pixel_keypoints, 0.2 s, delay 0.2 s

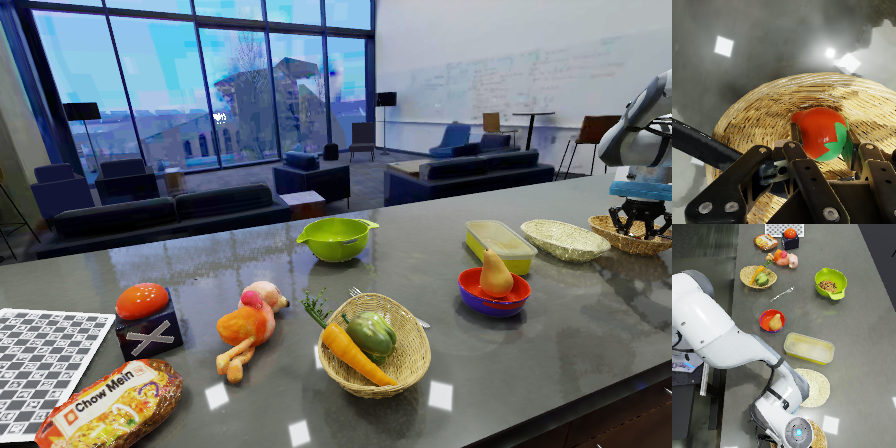R 815 49 881, 8 95 30, -61 -19 77, 36. Camera 421, -5 -94 -35

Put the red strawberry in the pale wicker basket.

R807465497801530518791526487
